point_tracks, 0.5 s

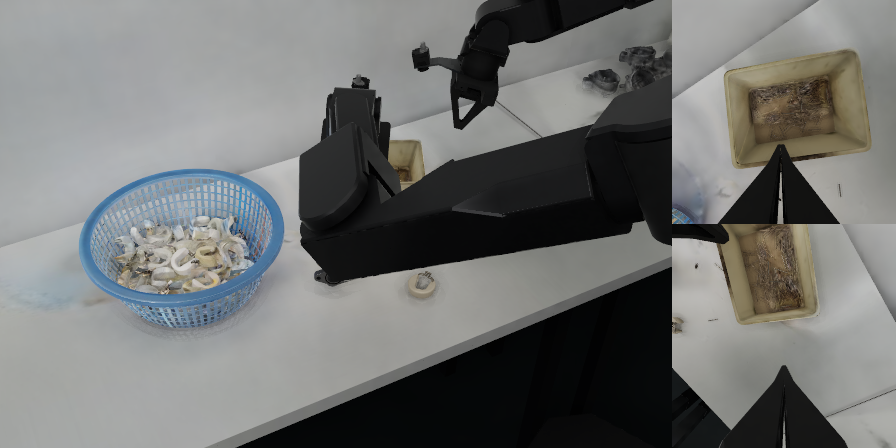R 200 -164 1328, -22 79 57, 13 -56 82, 0. L 32 -90 1308, 4 42 91, 99 8 -8, 0. Camera 839, 0 -77 -64
0: (484.0, 54.5, 1.259)
1: (460.1, 125.1, 1.320)
2: (460.3, 119.4, 1.336)
10: (354.8, 127.8, 1.199)
11: (362.6, 167.8, 1.307)
12: (349.8, 166.9, 1.309)

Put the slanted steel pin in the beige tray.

0: (484.0, 54.5, 1.260)
1: (460.2, 125.0, 1.320)
2: (460.3, 119.4, 1.336)
10: (363.4, 118.5, 1.243)
11: (368.8, 158.1, 1.352)
12: (356.6, 157.7, 1.352)
